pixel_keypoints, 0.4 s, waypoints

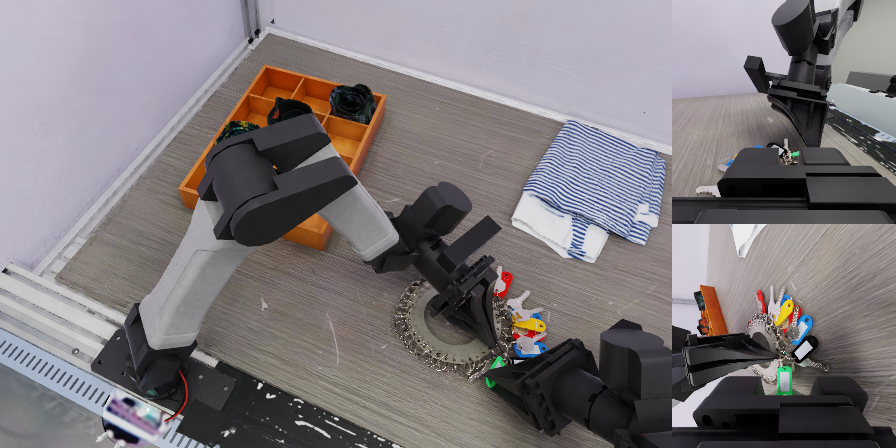R 211 210 686, -34 -11 93, 42 87 26, 18. L 219 166 735, 65 71 -29, -75 51 -43, 2. Camera 719, 1 -57 -82

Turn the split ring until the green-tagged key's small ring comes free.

R711788500655731514661749502 L594577489651673479658663477
